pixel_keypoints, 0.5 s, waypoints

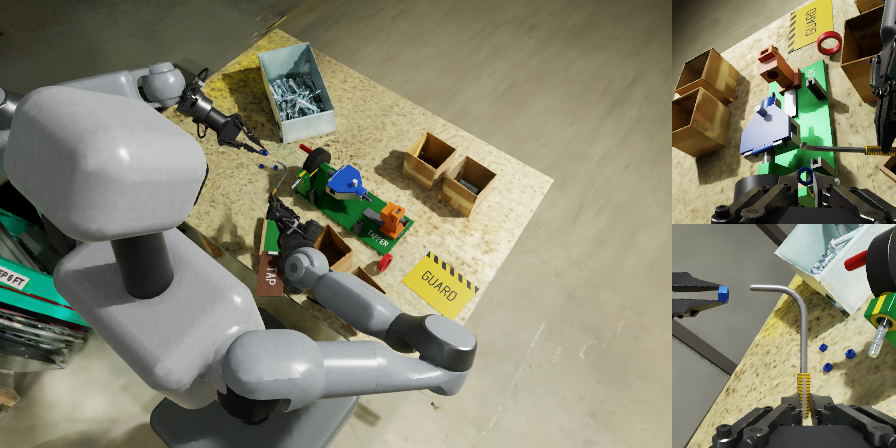R -174 -76 1231, -37 -59 72, 71 32 63, 10. L -194 -193 1190, 75 47 46, -57 82 10, 14. Camera 1143, 0 -52 -85

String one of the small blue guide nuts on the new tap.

R450497500435457502440461497 L391356498429399497433390498
